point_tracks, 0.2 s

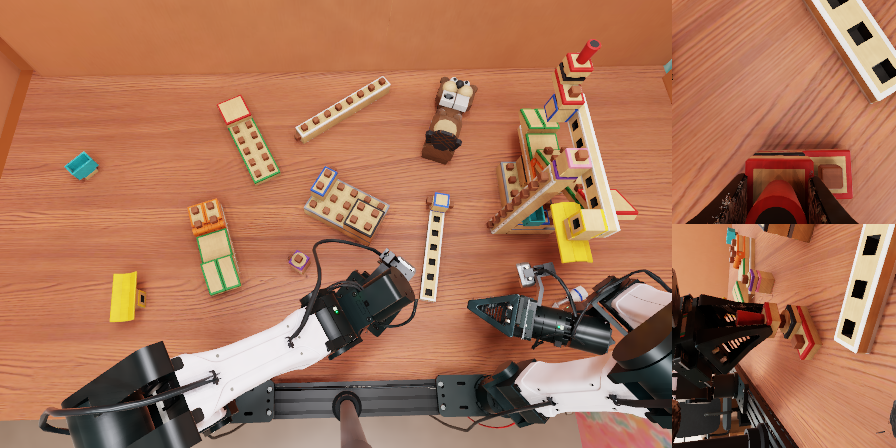R 253 149 692, -90 -16 41, 38 21 90, 96. L 81 129 733, 36 -7 93, 74 62 -25, 30. Camera 796, 0 -34 -94
0: (553.4, 325.4, 0.642)
1: (475.9, 306.5, 0.639)
2: (479.1, 307.7, 0.744)
10: (359.6, 309.0, 0.622)
11: (389.3, 300.9, 0.727)
12: (368.8, 283.2, 0.740)

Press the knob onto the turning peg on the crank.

0: (553.4, 325.3, 0.642)
1: (476.0, 306.5, 0.639)
2: (479.0, 307.7, 0.744)
10: (360.0, 309.9, 0.625)
11: (382.6, 296.5, 0.734)
12: (374.4, 289.5, 0.739)
